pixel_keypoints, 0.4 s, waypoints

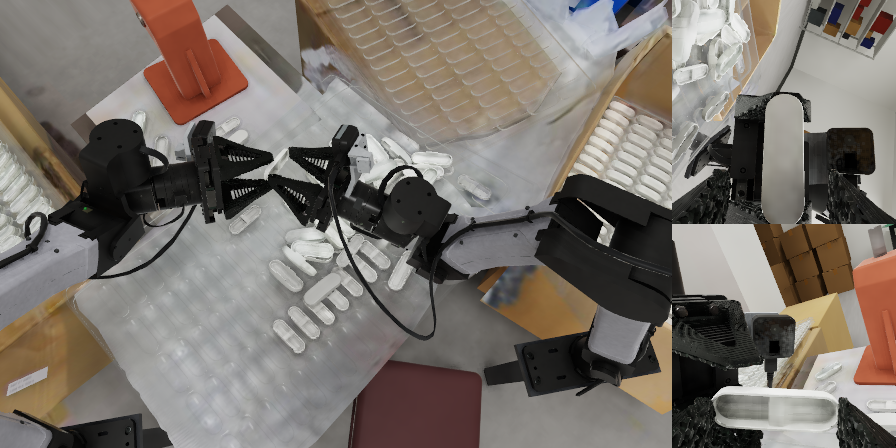R -69 -78 700, -90 -44 5, 37 -67 65, 62. L -98 -71 693, 94 -18 29, 10 -67 -73, 49. Camera 830, 0 -34 -94

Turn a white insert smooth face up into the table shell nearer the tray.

R528473500439442502462392498 L340441503430389500430448505
